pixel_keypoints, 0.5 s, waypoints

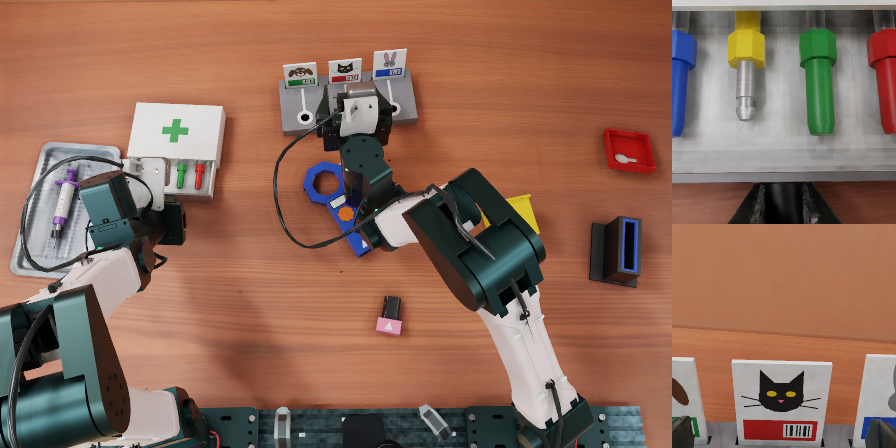R 21 -213 924, -11 -92 37, 99 -10 3, 71. L -274 -32 932, 4 -37 93, 100 4 -2, 16. Camera 897, -1 -32 -95

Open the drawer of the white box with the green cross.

R522400500484306500543298500 L302544489339498491320497491
